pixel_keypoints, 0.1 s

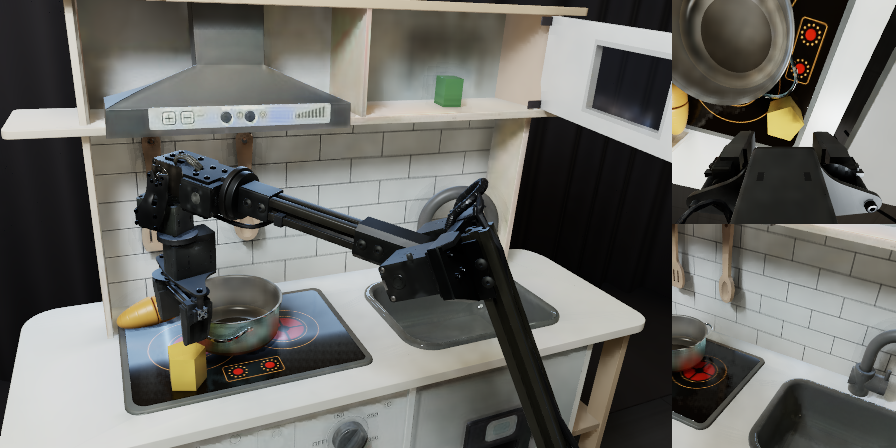R -161 98 582, -5 93 37, 62 32 -71, 50. Camera 396, 4 -93 -37

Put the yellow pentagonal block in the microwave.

R341515517334649516364697510
